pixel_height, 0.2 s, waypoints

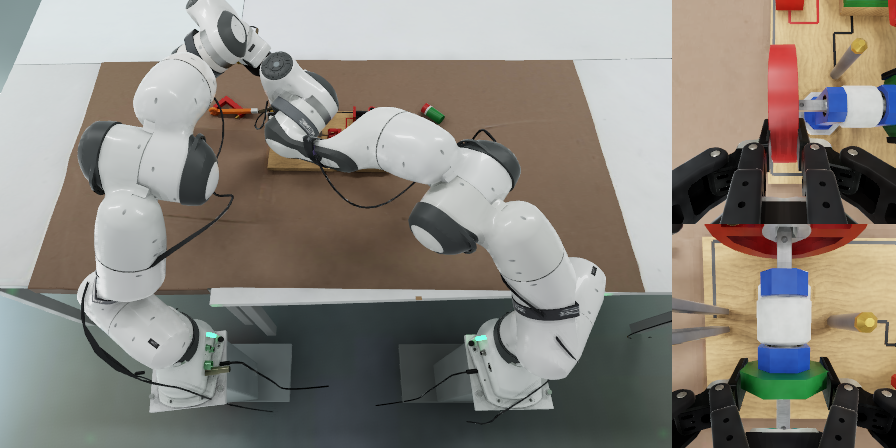R -128 964 737, 1 97 26, 100 0 -2, 61. L -154 923 849, 50 87 -1, -3 1 -100, 21. Camera 1049, -2 91 42, 100 2 0

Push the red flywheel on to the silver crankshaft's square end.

R299132079500500500460 L289092127500500500479
